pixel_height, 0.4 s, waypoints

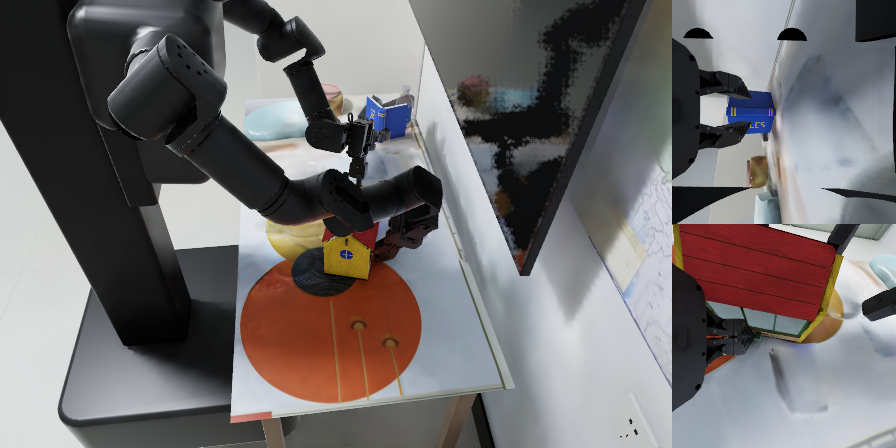R 109 1011 879, -39 89 24, 92 40 0, 0. L 128 948 1349, 35 41 84, -93 1 38, 47. Camera 1032, 0 71 70, 100 0 0

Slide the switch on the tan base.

R379252023501499500500 L377130085500500500501
